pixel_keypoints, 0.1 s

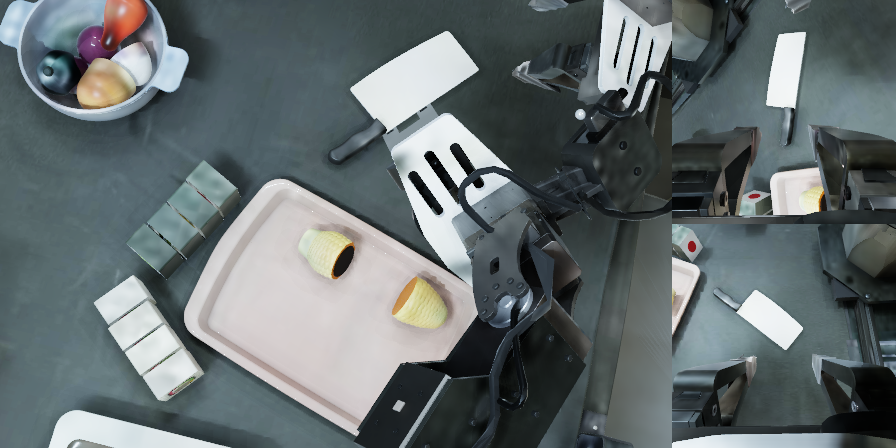R 153 -143 677, -55 3 84, 28 -93 22, 52. L 70 -47 633, -11 -47 88, 56 70 44, 34. Camera 717, 1 -23 -97

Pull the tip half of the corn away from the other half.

R831168500685290499709159501 L656530494632450496591361493
